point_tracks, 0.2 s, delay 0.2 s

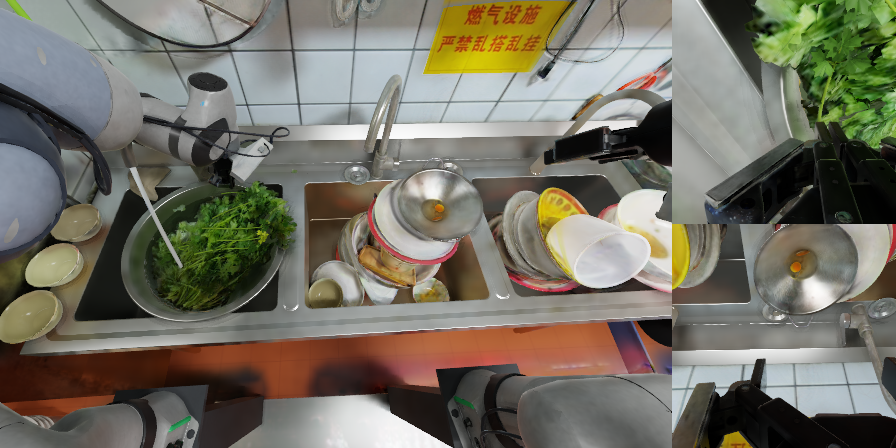R 375 -104 423, -7 -2 100, -100 4 -7, 88. L -320 -121 808, -22 44 87, -40 77 -49, 7. Camera 937, 3 -50 -87
0: (673.0, 134.0, 0.304)
1: (603.8, 157.5, 0.427)
2: (540.2, 158.8, 0.419)
10: (224.7, 157.9, 0.704)
11: (227.8, 187.2, 0.802)
12: (233.1, 181.1, 0.815)

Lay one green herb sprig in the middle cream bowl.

10: (224.5, 157.9, 0.704)
11: (227.7, 187.3, 0.802)
12: (232.9, 181.2, 0.815)
